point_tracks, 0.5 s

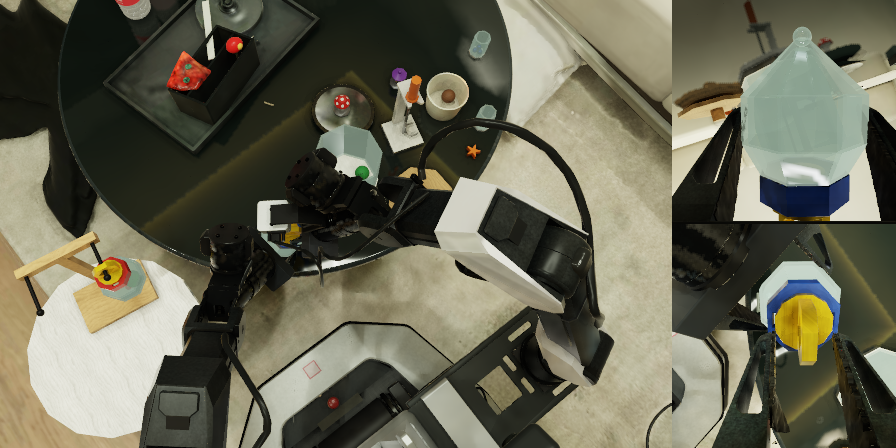R -62 10 869, -55 17 82, -2 -98 19, 30. L -96 25 940, 35 -45 82, -69 -72 -10, 66. Camera 992, 0 -29 -96
0: (338.5, 217.0, 0.771)
1: (297.0, 245.8, 0.864)
2: (296.8, 215.0, 0.874)
10: (246.9, 275.0, 0.842)
11: (263.0, 220.4, 0.936)
12: (297.8, 256.1, 0.945)

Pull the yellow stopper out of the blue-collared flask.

0: (331.0, 217.7, 0.784)
1: (290.7, 236.9, 0.880)
2: (290.6, 224.7, 0.884)
10: (247.0, 274.9, 0.841)
11: (265.9, 223.4, 0.937)
12: (294.9, 253.2, 0.944)
